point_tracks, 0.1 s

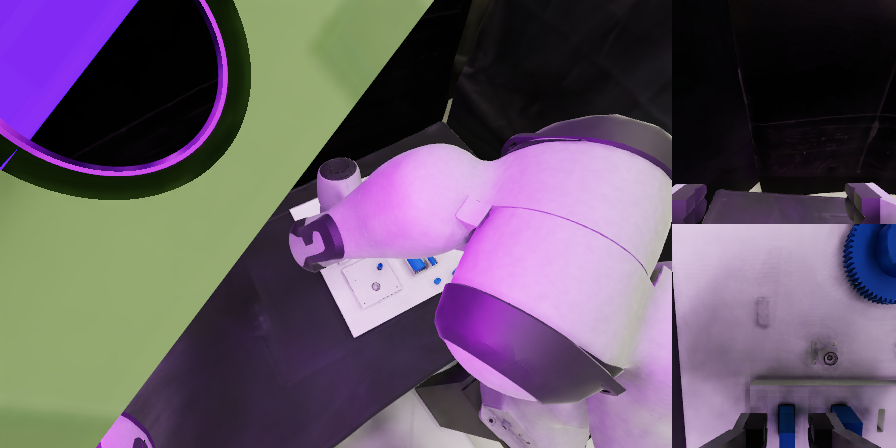R 17 53 845, 5 55 83, 89 -40 21, 23. L -303 43 337, -48 -37 79, 83 -48 28, 78. Camera 813, 0 -46 -89
0: (341.0, 218.4, 0.745)
1: (335.0, 248.6, 0.841)
2: (350.2, 241.7, 0.850)
10: (-2.7, 345.6, 0.242)
11: (86.0, 242.8, 0.350)
12: (-19.1, 293.4, 0.323)

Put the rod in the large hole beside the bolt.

0: (355.9, 209.1, 0.687)
1: (348.7, 243.2, 0.782)
2: (364.5, 235.8, 0.791)
10: (-2.8, 345.8, 0.241)
11: (85.9, 242.7, 0.350)
12: (-19.2, 293.4, 0.323)
